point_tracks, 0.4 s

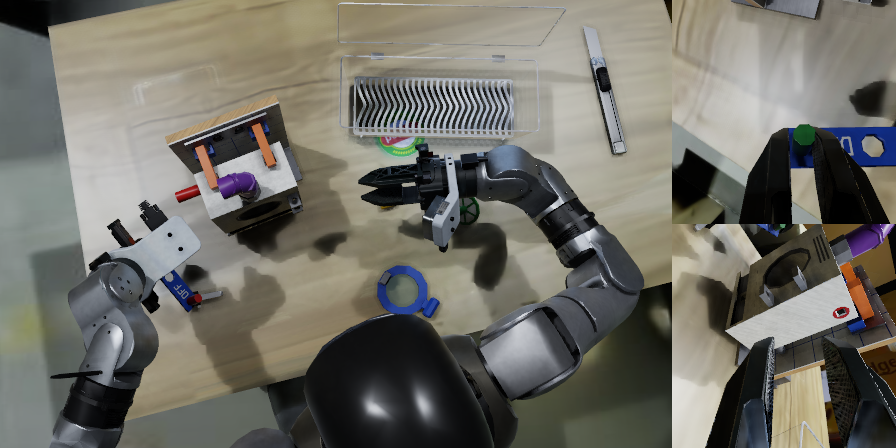R 42 -43 826, -99 10 13, -16 -63 -76, 25. L -232 30 837, 2 -27 96, 57 79 22, 10. Camera 931, 0 -17 -99
0: (465.6, 179.7, 0.810)
1: (371.3, 201.4, 0.843)
2: (367.0, 177.7, 0.809)
10: (124.0, 281.3, 0.722)
11: (162.4, 256.9, 0.841)
12: (147.3, 238.3, 0.834)

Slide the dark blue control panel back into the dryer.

0: (469.6, 182.2, 0.815)
1: (375.7, 205.5, 0.844)
2: (371.7, 177.9, 0.817)
10: (146.4, 287.7, 0.719)
11: (166.1, 268.5, 0.838)
12: (160.5, 254.1, 0.834)
